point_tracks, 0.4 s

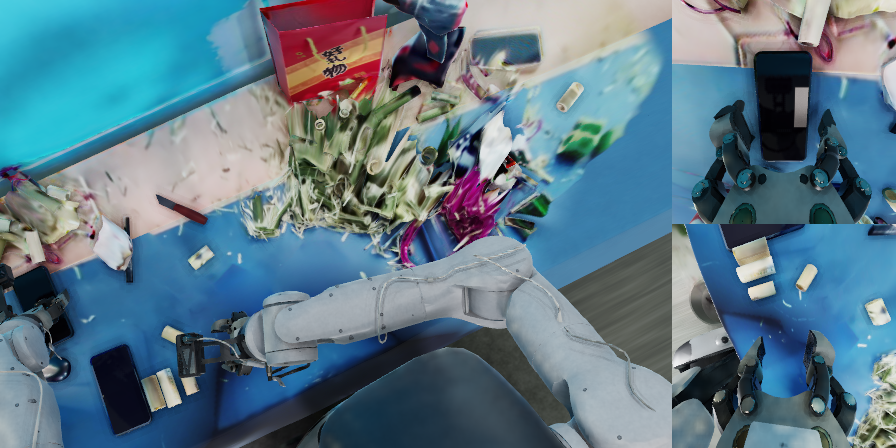R -196 219 1167, -53 26 81, -13 -96 23, 57. L -563 158 1254, -22 -22 95, 88 -46 10, 92. Camera 1276, 0 -23 -97
0: (254.7, 339.1, 1.070)
1: (227.9, 369.3, 1.158)
2: (223.8, 325.7, 1.176)
10: (27.0, 329.9, 1.140)
11: (68.2, 293.0, 1.260)
12: (13.8, 320.4, 1.248)

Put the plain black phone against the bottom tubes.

0: (288.3, 321.4, 1.066)
1: (254.4, 345.3, 1.157)
2: (257.2, 304.5, 1.174)
10: (27.6, 330.3, 1.144)
11: (60.7, 298.0, 1.262)
12: (22.7, 317.1, 1.254)
